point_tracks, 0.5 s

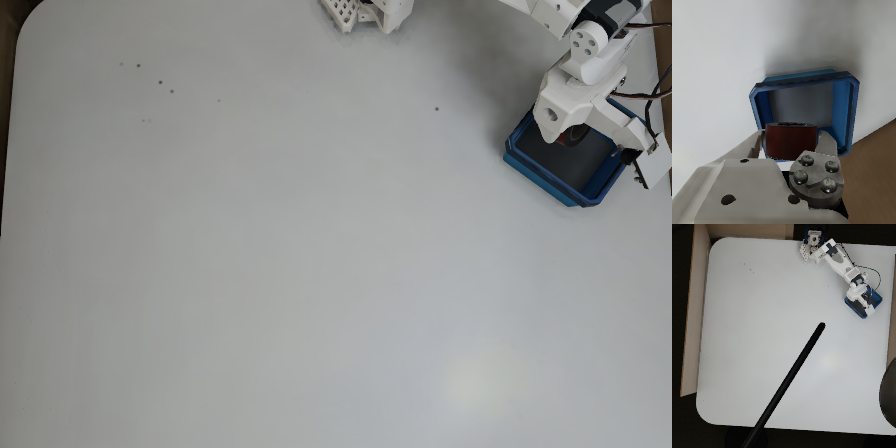R 219 -98 516, 15 33 93, 72 -69 12, 43. Camera 590, -1 -19 -98
0: (603.2, 41.5, 0.405)
1: (542.4, 143.9, 0.513)
2: (586.0, 100.4, 0.520)

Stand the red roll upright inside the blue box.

0: (627.0, 35.0, 0.405)
1: (560.8, 128.0, 0.517)
2: (591.1, 93.2, 0.523)
